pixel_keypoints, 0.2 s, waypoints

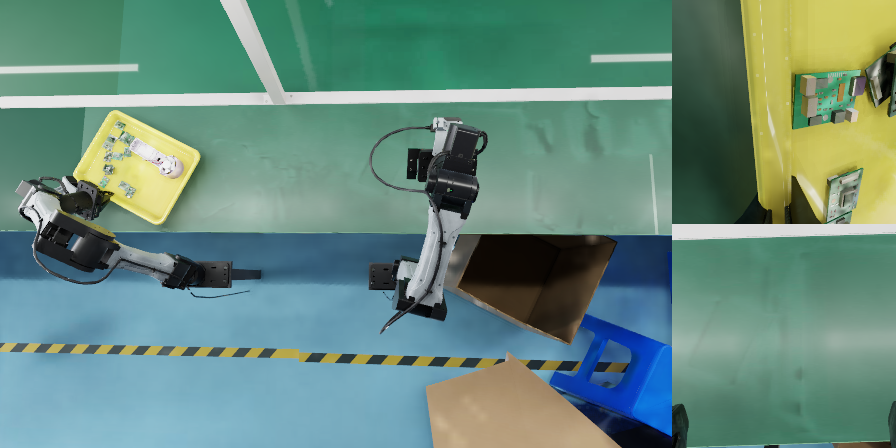R 230 -150 968, 8 -37 93, 100 2 -7, 98. L -681 -86 1279, 28 -24 93, 38 -86 -34, 6. Camera 1258, -6 -12 -99

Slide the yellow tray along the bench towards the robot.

L262446477300438476298443475
